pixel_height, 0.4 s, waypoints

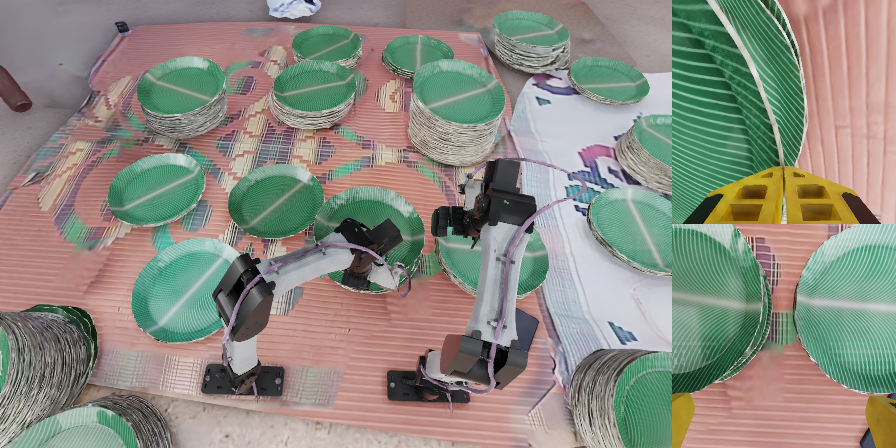R 289 683 460, 1 89 46, 100 2 -6, 94. L 63 849 422, 7 97 22, -26 23 -94, 1. Camera 982, 0 82 57, 100 0 0

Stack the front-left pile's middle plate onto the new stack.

R462228299500500500501 L360285084502494504499
